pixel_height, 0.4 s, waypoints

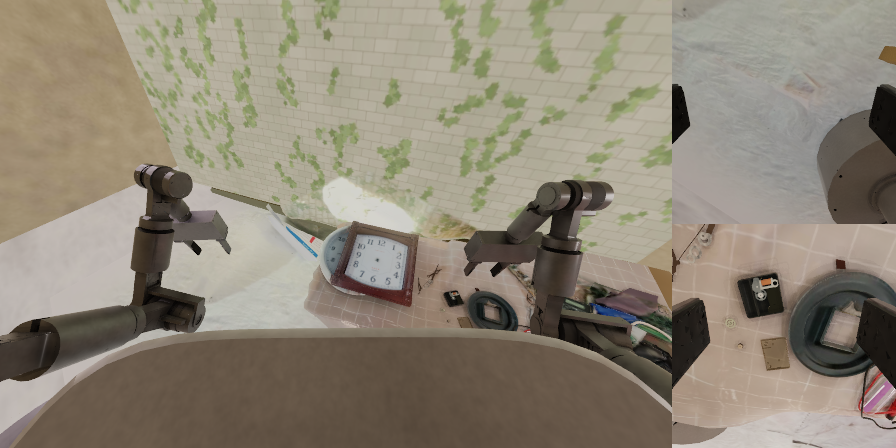R 433 644 346, -1 100 0, 100 1 -3, 74. L -426 630 430, 1 100 4, 100 -1 1, 94. Base. Camera 815, -2 76 65, 100 2 0

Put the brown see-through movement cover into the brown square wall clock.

R478284127501445497499 L213250185500500500500
